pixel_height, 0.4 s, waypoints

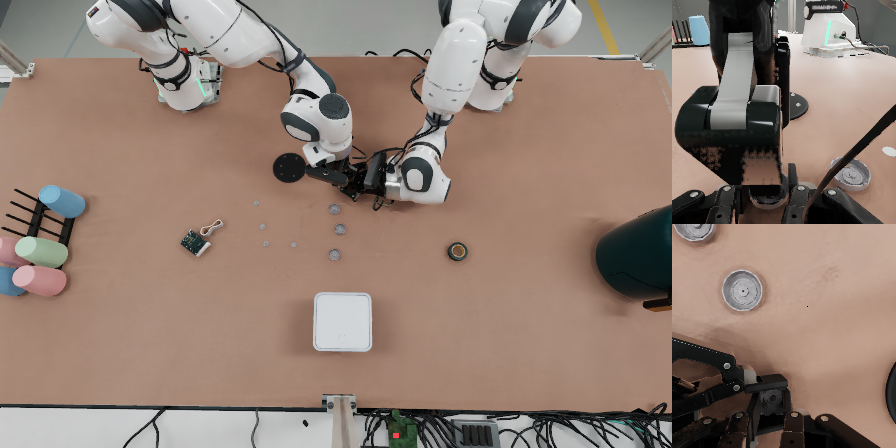R -7 1031 527, 0 100 0, -95 0 31, 23. L -8 1047 529, -89 35 30, 32 0 95, 35. Camera 1061, -1 94 33, 100 1 0

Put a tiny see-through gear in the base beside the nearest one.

R316166072500500500501 L337179014500500500465
